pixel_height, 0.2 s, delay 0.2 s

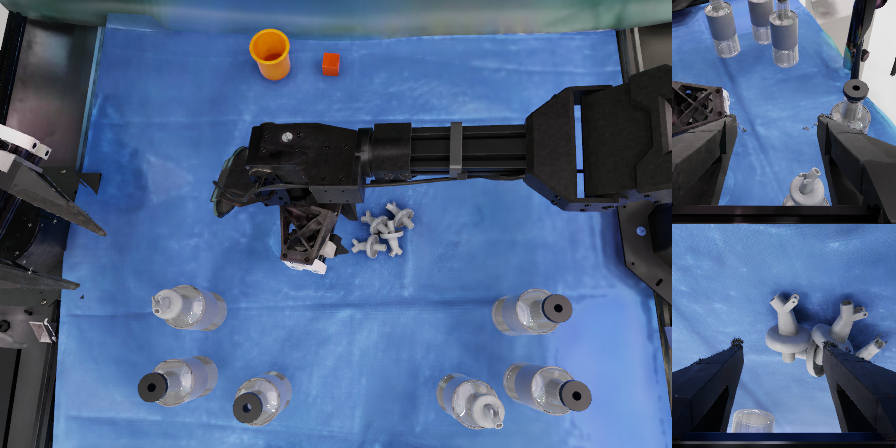R -12 619 141, 34 92 -17, 26 8 96, 42. L -230 382 69, 88 33 -33, -37 6 -93, 42. Camera 680, -3 97 24, 100 4 0

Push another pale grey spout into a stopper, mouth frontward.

R352239032499499496501 L077255298500500500501
